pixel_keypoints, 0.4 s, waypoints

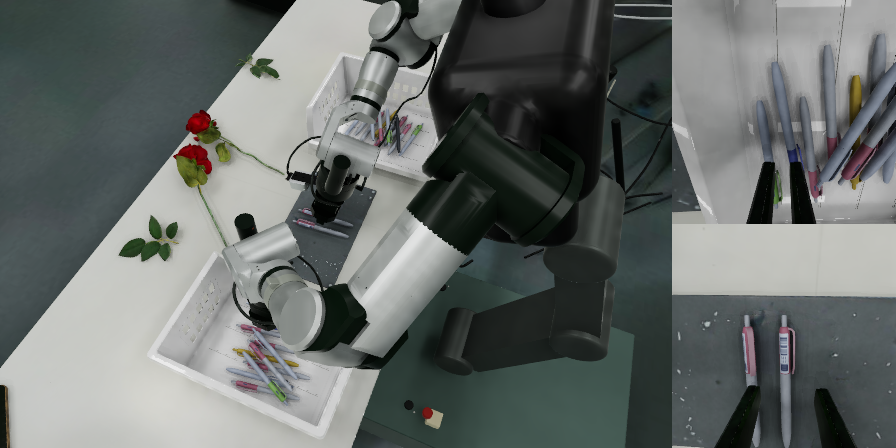R -23 -31 1186, -19 47 86, 37 -77 51, 46. L -127 189 1023, 3 58 81, -40 75 -53, 11. Camera 1007, 0 -55 -84

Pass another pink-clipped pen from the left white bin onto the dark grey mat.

R500441500485498498497464502 L417644465431702454441689449
